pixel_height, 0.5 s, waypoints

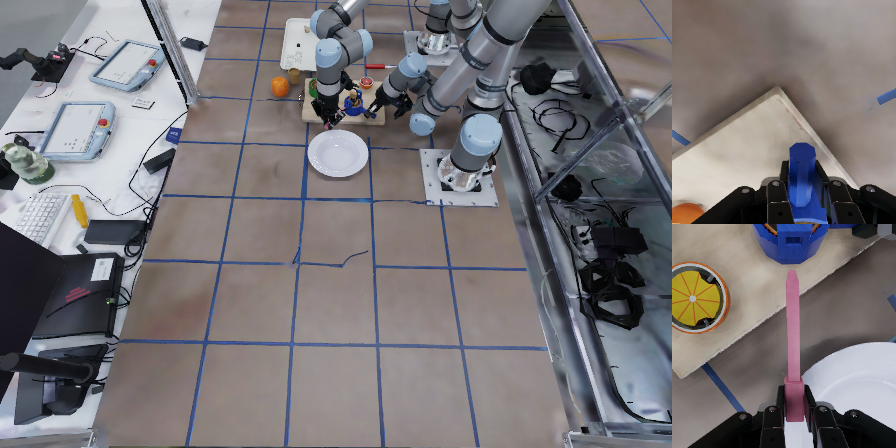R 3 932 926, 2 100 3, 81 0 -59, 16. L 161 957 1020, -35 90 25, -59 0 -81, 21. Camera 1000, 3 88 48, 100 -3 0

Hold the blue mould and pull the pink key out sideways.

R323127068500500500484 L369113042500500500521
